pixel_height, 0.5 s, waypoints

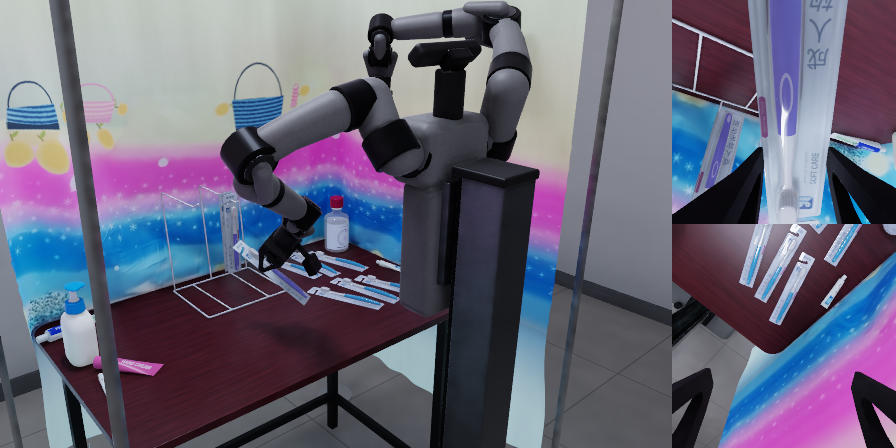R 109 339 1669, -3 100 2, 14 -2 99, 89. L -171 633 1447, -52 79 33, -37 15 -92, 39. Camera 811, 0 34 94, 100 0 0

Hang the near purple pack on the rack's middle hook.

L255223258513549551495
